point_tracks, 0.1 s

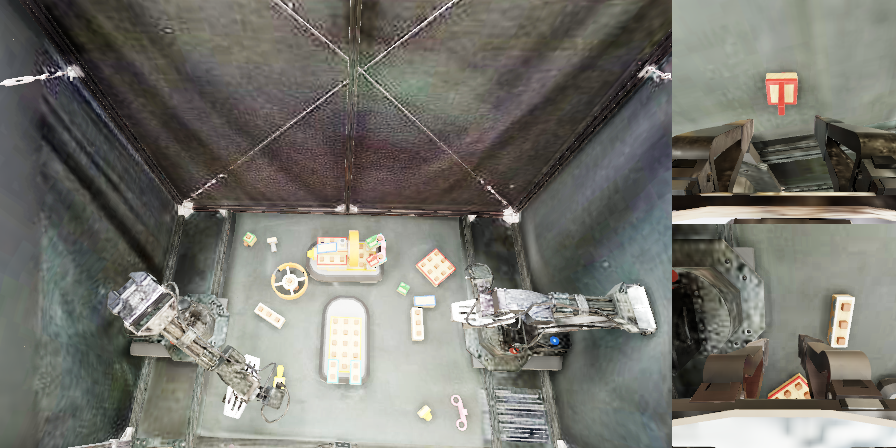R 362 265 1013, 0 45 89, -100 -2 1, 27. L -284 452 1077, -34 33 88, -28 86 -43, 52. Camera 1228, 0 -44 -90
0: (486.9, 312.1, 0.906)
1: (479.8, 323.2, 1.013)
2: (462.2, 322.7, 1.013)
10: (241.0, 384.8, 0.971)
11: (231.0, 396.2, 1.061)
12: (240.9, 369.8, 1.092)

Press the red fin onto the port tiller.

0: (486.9, 312.1, 0.906)
1: (479.9, 323.2, 1.013)
2: (462.2, 322.7, 1.013)
10: (243.6, 384.4, 0.974)
11: (233.7, 396.3, 1.064)
12: (243.6, 369.7, 1.096)
